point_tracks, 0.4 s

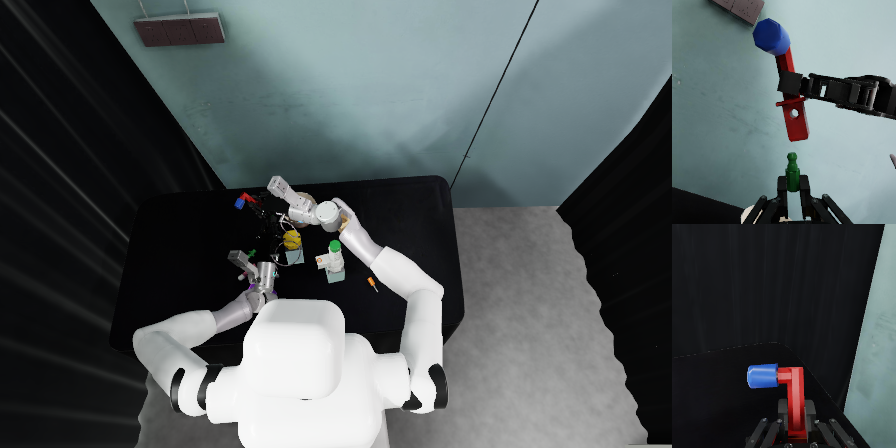R -248 -69 1188, -90 -20 39, 34 -87 35, 15. L -207 -13 1256, 7 -97 25, 85 -8 -52, 13. Camera 1296, 1 -49 -87
0: (287.5, 208.3, 1.141)
1: (251.2, 206.1, 1.182)
2: (256.0, 196.2, 1.194)
10: (266.9, 257.1, 1.226)
11: (275.1, 219.5, 1.248)
12: (267.1, 220.4, 1.265)

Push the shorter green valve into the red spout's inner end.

0: (287.4, 208.2, 1.140)
1: (252.1, 203.8, 1.184)
2: (254.9, 198.1, 1.191)
10: (267.4, 256.6, 1.223)
11: (273.6, 219.1, 1.248)
12: (268.9, 219.7, 1.259)
